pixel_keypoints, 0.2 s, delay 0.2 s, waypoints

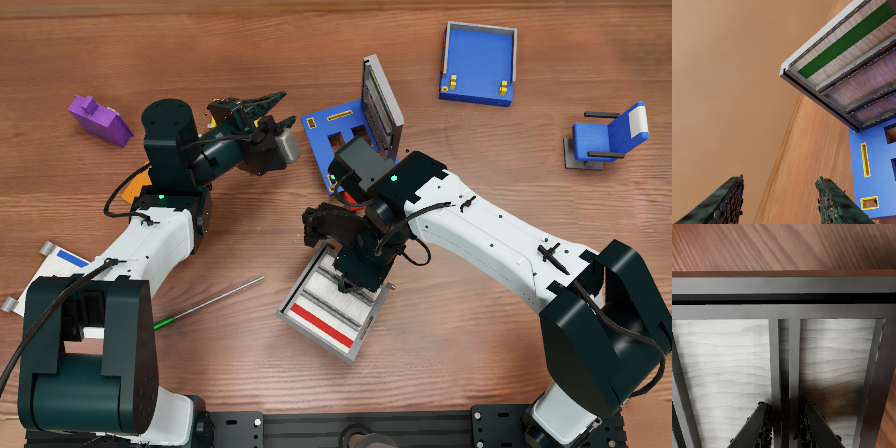R 17 83 812, -35 57 74, 42 -62 67, 11. L -73 -160 794, 71 -57 42, 31 79 53, 31. Camera 899, 0 -33 -95

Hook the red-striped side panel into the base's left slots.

R570463452502540430508532426 L357391454430343471406292481
